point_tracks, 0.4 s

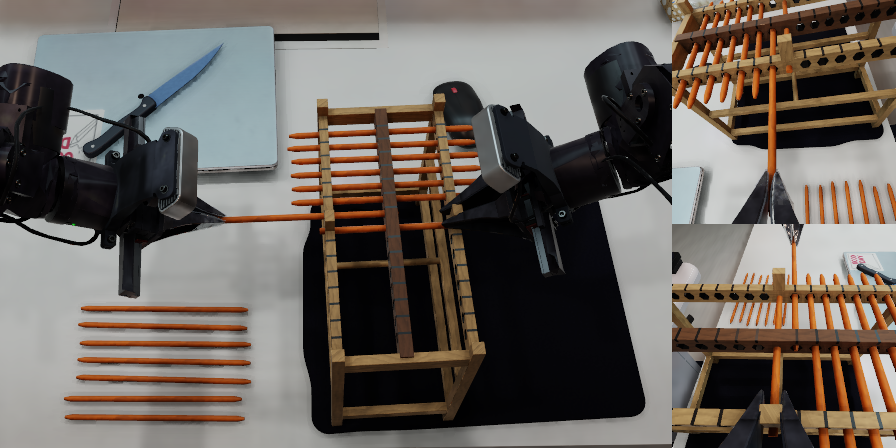R 113 -9 729, -86 30 41, -7 -86 50, 12. L -121 -6 737, 81 16 56, 5 94 -34, 5. Camera 830, 1 -49 -87
0: (583.2, 172.2, 0.680)
1: (458.8, 229.5, 0.721)
2: (453.8, 200.3, 0.737)
10: (82.4, 194.7, 0.670)
11: (208.3, 230.0, 0.733)
12: (208.5, 205.5, 0.742)

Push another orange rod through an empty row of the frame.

0: (583.4, 172.0, 0.680)
1: (458.0, 223.7, 0.724)
2: (454.9, 205.4, 0.734)
10: (138.8, 191.5, 0.671)
11: (259.4, 224.4, 0.736)
12: (259.0, 204.6, 0.743)
